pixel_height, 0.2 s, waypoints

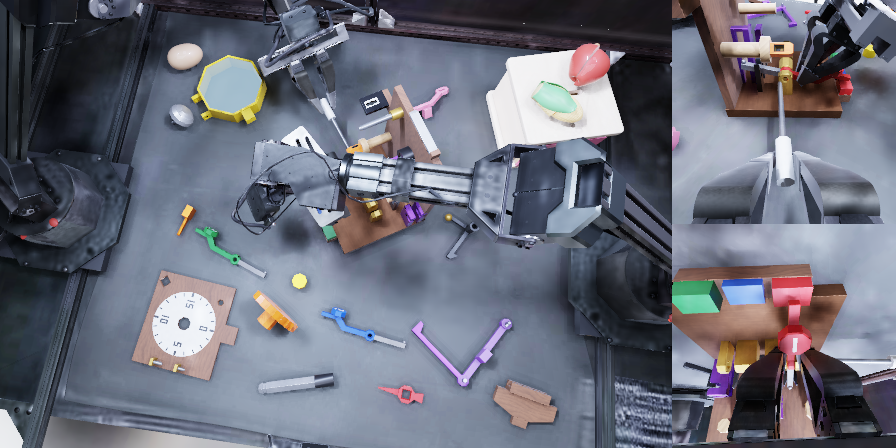R 5 681 234, 41 89 20, -40 -2 92, 7. L -27 666 366, 38 48 -79, -91 2 -42, 12. Camera 718, -1 97 23, 100 1 0

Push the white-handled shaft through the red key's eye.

R345181038500500500493 L324102050500500501488
